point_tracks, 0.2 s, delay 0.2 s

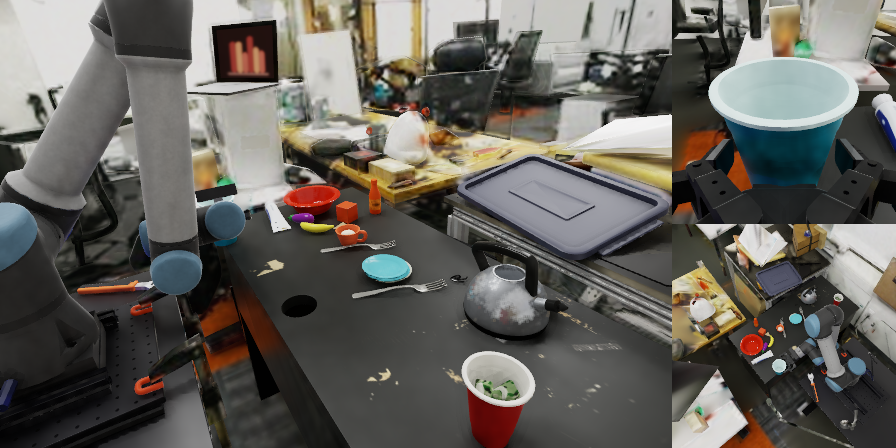R -306 -8 1008, -32 0 95, 92 -24 31, 85. Camera 462, -9 -90 -43
0: (223.1, 220.6, 0.894)
1: (201.0, 225.6, 0.992)
2: (240.8, 216.2, 1.024)

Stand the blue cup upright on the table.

0: (223.6, 223.7, 0.914)
1: (202.8, 228.1, 1.012)
2: (240.0, 219.5, 1.043)
